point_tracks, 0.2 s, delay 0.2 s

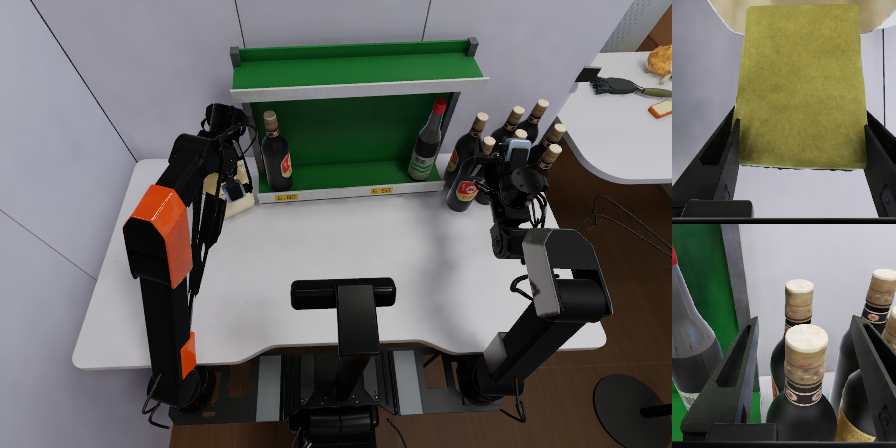R 347 -186 818, 3 -88 47, 100 4 0, 53. L -286 -161 861, -37 -19 91, -87 42 -26, 63. Camera 838, 2 -54 -84
0: (500.8, 185.7, 0.761)
1: (474.9, 140.4, 0.818)
2: (507.5, 141.7, 0.818)
10: (218.5, 157.0, 0.752)
11: (197.6, 162.3, 0.851)
12: (231.4, 149.1, 0.872)

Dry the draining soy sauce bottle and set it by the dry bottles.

0: (508.3, 213.8, 0.725)
1: (477.7, 169.7, 0.796)
2: (511.5, 171.1, 0.796)
10: (226.0, 178.6, 0.809)
11: (213.0, 177.9, 0.912)
12: (229.6, 171.5, 0.923)
